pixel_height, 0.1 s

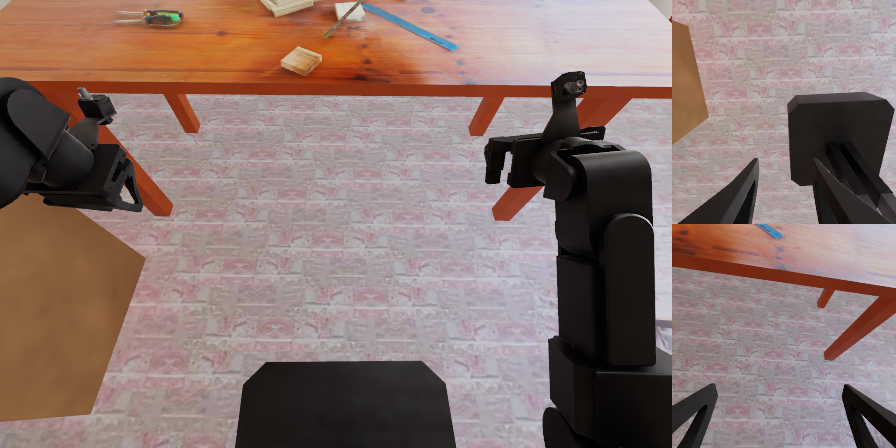R 295 352 339, 8 57 82, 99 -15 0, 100. L -303 352 233, 2 100 9, 100 -2 -4, 40. Base. Camera 433, 0 87 49, 100 0 0

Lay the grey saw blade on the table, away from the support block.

R529140100502500500499 L094202105492500502495 B500500500
